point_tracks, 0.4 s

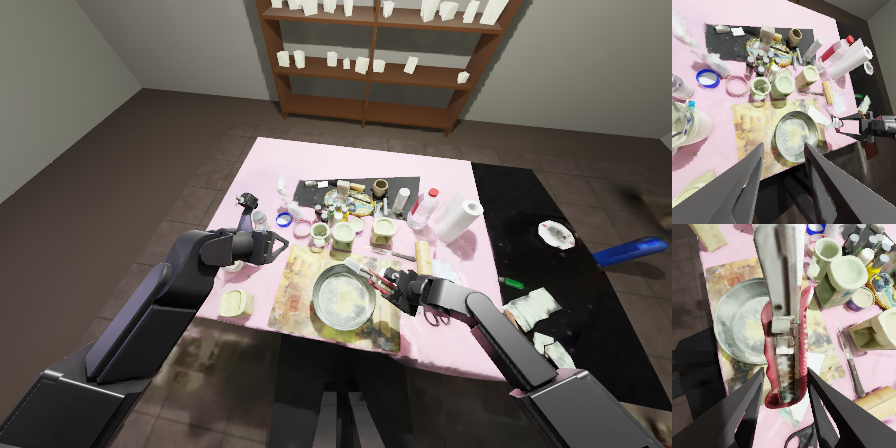R 152 190 588, -51 16 84, 45 -78 42, 47. L -141 45 482, 49 2 87, 86 9 -49, 45. Base. Camera 776, 0 -50 -87
0: (423.8, 294.3, 0.487)
1: (383.6, 299.4, 0.574)
2: (391.5, 278.2, 0.602)
10: (230.2, 246.8, 0.378)
11: (287.6, 244.7, 0.467)
12: (268.3, 241.1, 0.498)
base: (0.000, 0.000, 0.000)

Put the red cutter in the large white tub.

0: (414.0, 285.9, 0.497)
1: (376.6, 283.2, 0.590)
2: (379.6, 276.2, 0.600)
10: (247.4, 240.5, 0.370)
11: (306.8, 241.4, 0.445)
12: (288.2, 238.2, 0.484)
